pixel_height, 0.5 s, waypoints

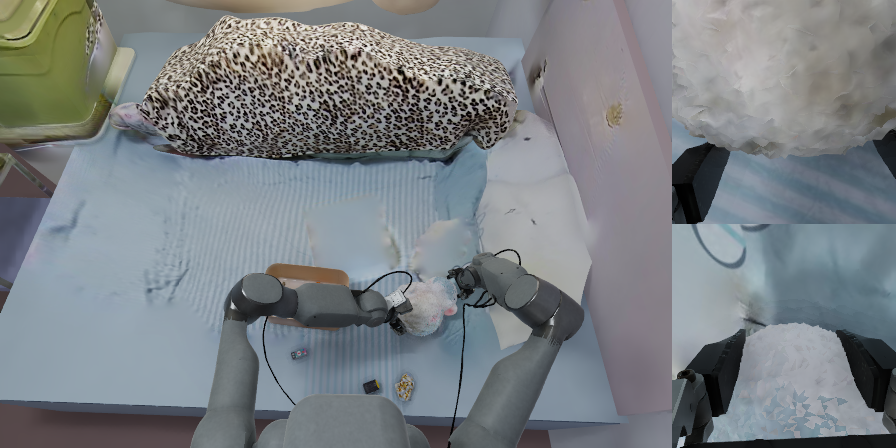R 402 1358 491, -9 98 15, 38 18 -91, 61. L 207 1371 389, 37 92 16, 40 0 -92, 83. Camera 1413, 0 88 48, 100 0 0

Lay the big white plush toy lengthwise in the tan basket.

R452282138498502504499 L402308134500503499499
